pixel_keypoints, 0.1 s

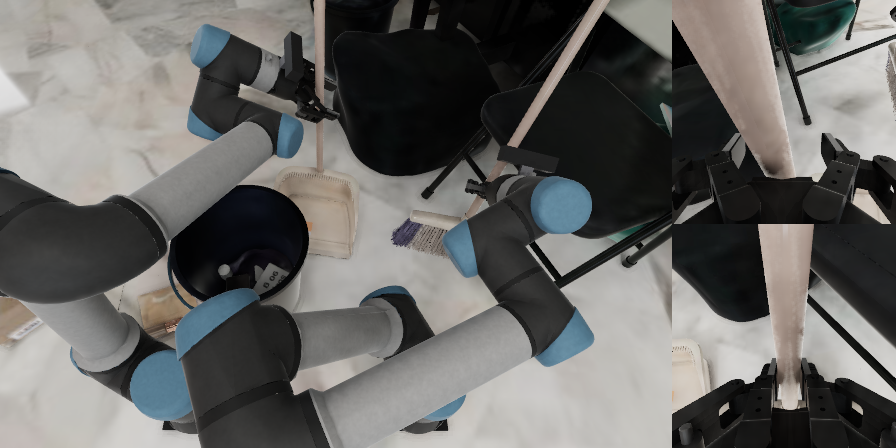R 311 -69 801, 3 -16 99, 97 24 1, 18. L -9 -276 862, 78 15 61, 7 94 -32, 68. Camera 992, 2 -51 -86

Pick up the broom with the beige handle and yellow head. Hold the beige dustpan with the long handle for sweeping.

R672458500644449500653453500 L448293514495344512493299511
